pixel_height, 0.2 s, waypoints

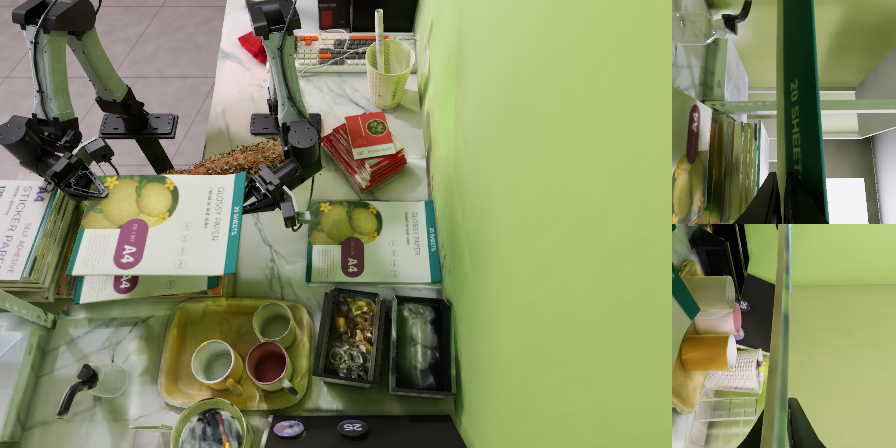R -472 787 467, 88 1 -47, 0 -100 -1, 6. L -192 789 433, -77 0 -64, 1 -100 -1, 6. Camera 1014, 0 89 45, 100 0 0

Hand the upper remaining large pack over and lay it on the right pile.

R102191227501500500546 L241212220503498502494
